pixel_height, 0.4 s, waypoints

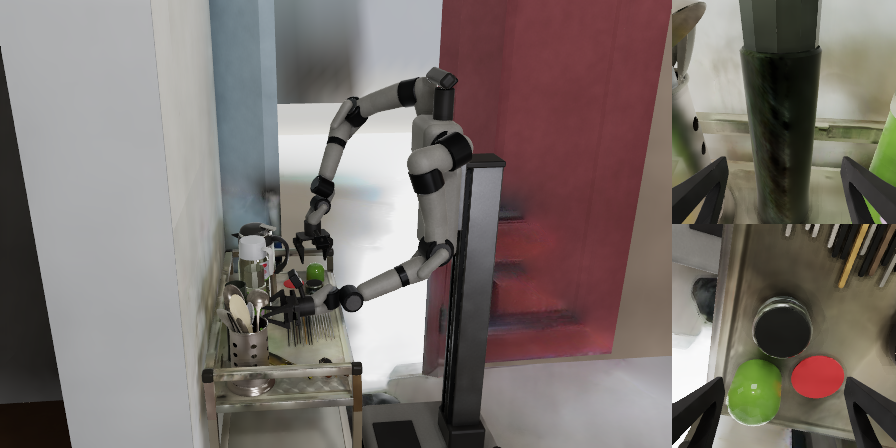R -76 832 1937, 1 100 -1, -93 1 -36, 76. L -196 818 1534, -98 5 -20, -20 0 98, 71. Camera 957, 0 34 94, 100 0 0

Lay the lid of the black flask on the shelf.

R314258126501501500501 L265312139500500500502
